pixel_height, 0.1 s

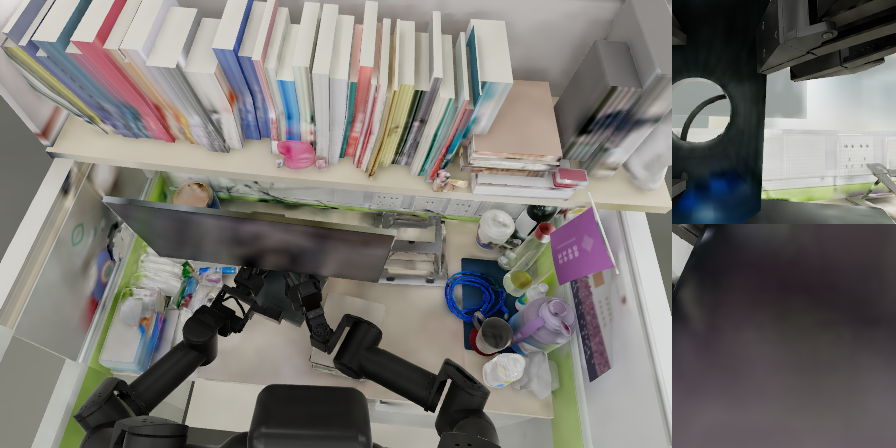R -91 1070 480, -39 8 92, 92 -1 39, 21. L -159 1107 531, 46 -7 88, 4 100 5, 89. Camera 1264, 2 87 49, 100 -2 0

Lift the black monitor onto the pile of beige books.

R289263213501499501501 L266251176501500500505
